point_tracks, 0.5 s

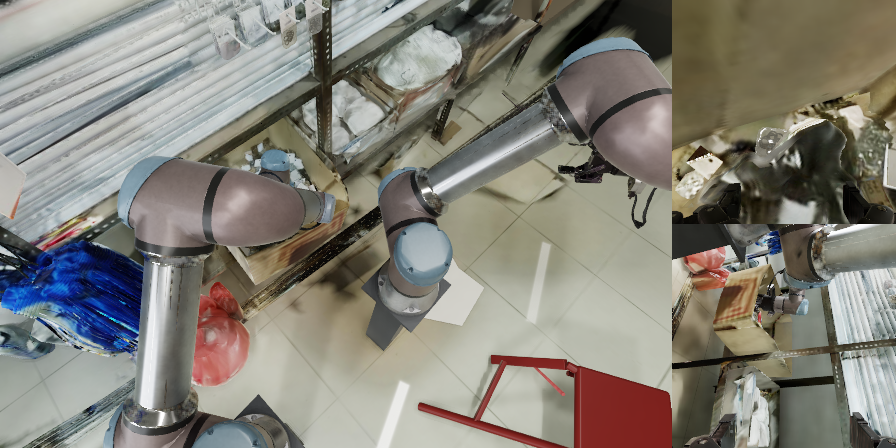R 573 -174 960, -93 -16 33, -16 -63 -76, 87. L -188 42 1223, -9 68 73, -95 16 -27, 82. Camera 1160, 0 -47 -88
0: (618.9, 160.1, 0.920)
1: (557.0, 170.8, 1.000)
2: (569.4, 138.2, 0.919)
10: (277.0, 210.8, 1.136)
11: (261.9, 239.6, 1.210)
12: (293.4, 234.3, 1.237)

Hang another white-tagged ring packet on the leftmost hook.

0: (619.0, 160.1, 0.919)
1: (557.1, 170.8, 1.000)
2: (569.5, 138.1, 0.919)
10: (273.5, 226.3, 1.160)
11: (263.6, 256.1, 1.234)
12: (295.2, 252.0, 1.241)
